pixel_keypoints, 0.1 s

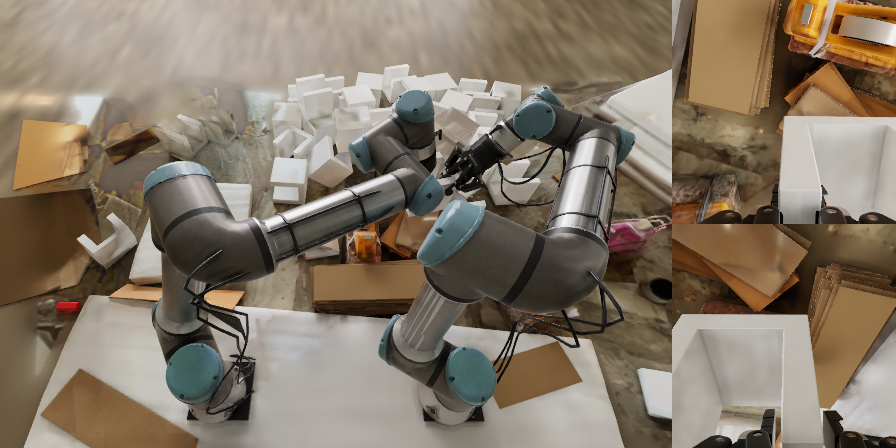R 299 -104 1005, -60 57 55, 25 80 -55, 37. L 239 -91 998, 26 48 83, -27 -79 54, 20. Camera 1129, 2 -57 -82

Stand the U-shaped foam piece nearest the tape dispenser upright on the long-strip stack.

R646398497606433495613451499 L584410500585446495589455506
